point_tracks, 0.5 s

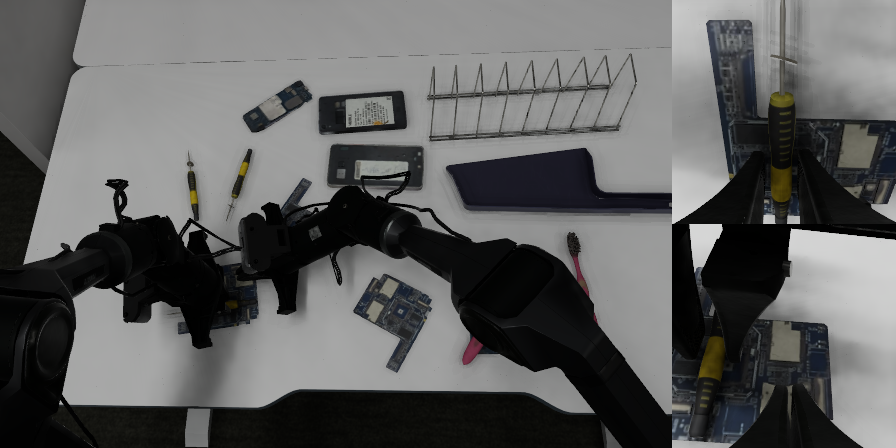R -134 74 910, -73 39 57, -18 -91 38, 3. L -168 115 888, 23 43 88, -13 -88 46, 17. Camera 858, -8 -42 -91
0: (301.8, 244.2, 0.842)
1: (246.7, 281.1, 0.906)
2: (244.8, 266.8, 0.915)
10: (183.2, 274.4, 0.783)
11: (219.5, 291.7, 0.896)
12: (220.6, 315.9, 0.879)

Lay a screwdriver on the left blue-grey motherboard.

0: (303.0, 247.2, 0.848)
1: (249.7, 284.8, 0.914)
2: (247.8, 271.0, 0.922)
10: (172.7, 246.1, 0.764)
11: (208.7, 264.9, 0.881)
12: (206.1, 296.6, 0.859)
